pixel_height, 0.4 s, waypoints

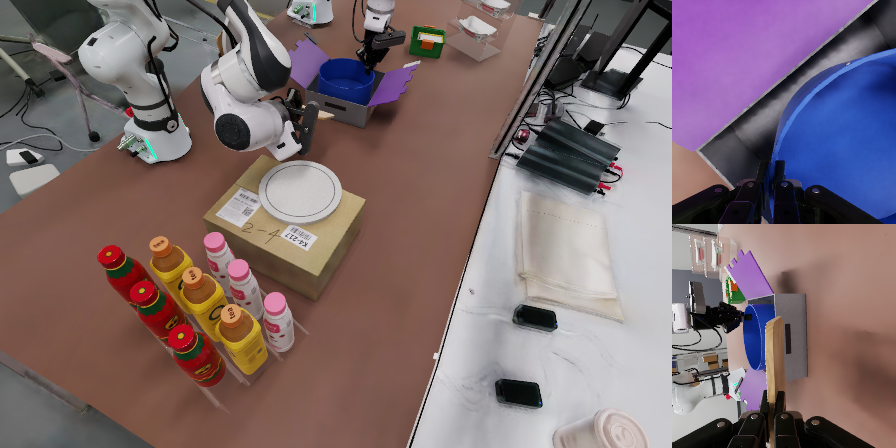R -61 610 820, 32 47 82, -18 88 -44, 7. L 166 733 1246, -3 100 -1, -87 -3 -49, 5. Camera 841, 5 80 59, 100 -6 0

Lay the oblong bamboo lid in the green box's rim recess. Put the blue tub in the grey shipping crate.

R300112231501500500494 L370077084502501497495
